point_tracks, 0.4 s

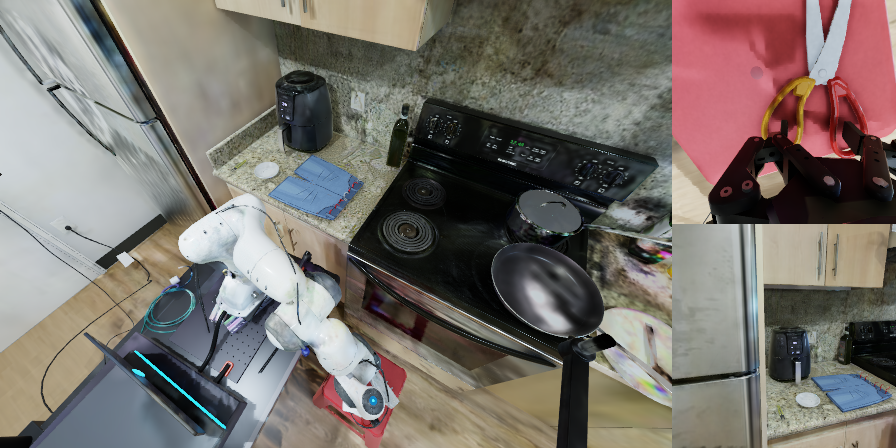R 113 746 1064, 1 61 80, 56 66 -51, 67. Camera 881, -1 -61 -80
0: (366.3, 405.6, 0.968)
1: (357.4, 396.6, 1.086)
2: (370.6, 418.2, 1.042)

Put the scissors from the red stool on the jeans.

0: (366.2, 405.2, 0.969)
1: (357.4, 396.5, 1.086)
2: (370.2, 417.4, 1.043)
